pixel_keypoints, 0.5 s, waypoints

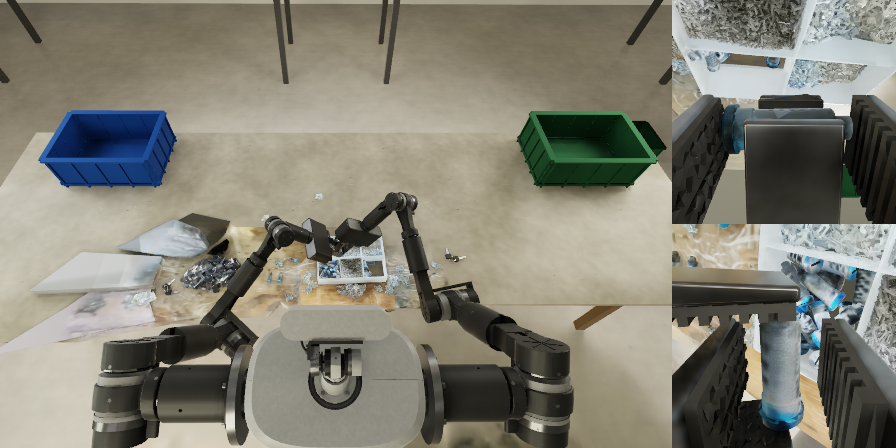R 18 88 1332, -56 56 61, 81 20 56, 24. L 8 88 1326, 70 30 65, -18 -80 57, 40. Camera 1275, 1 -57 -82

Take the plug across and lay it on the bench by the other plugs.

R549501477524524492541534488 L467522490489532493490550498
